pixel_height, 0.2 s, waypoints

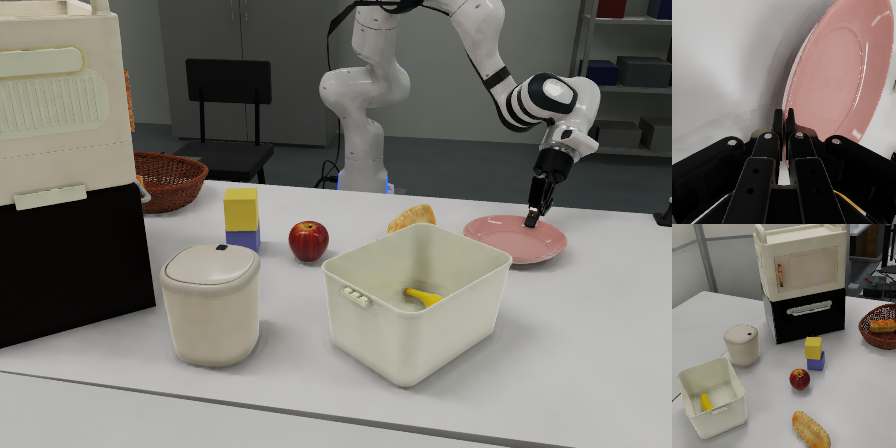R 417 515 1161, -41 73 -54, -43 -68 -59, 5. Camera 542, 0 41 91, 100 0 0

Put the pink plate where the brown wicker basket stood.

R532223026499499499519
